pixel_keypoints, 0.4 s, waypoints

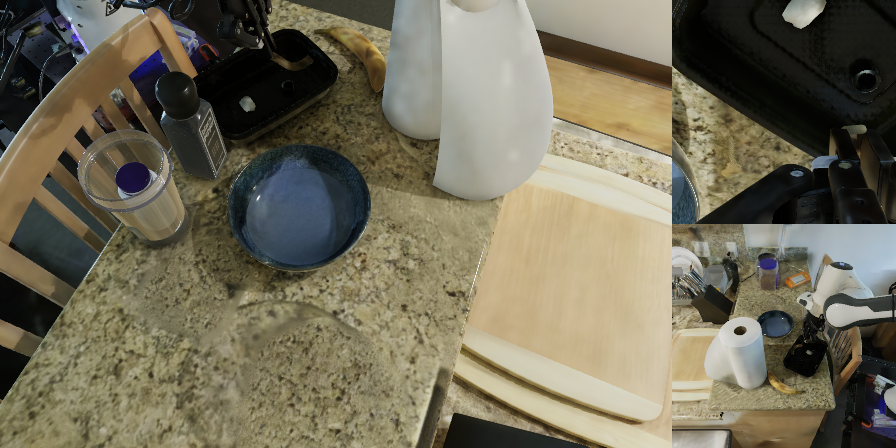R -100 -250 704, 24 47 85, 24 -88 42, 11. Camera 641, 0 -44 -90

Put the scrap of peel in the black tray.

R390143540423255537427240530
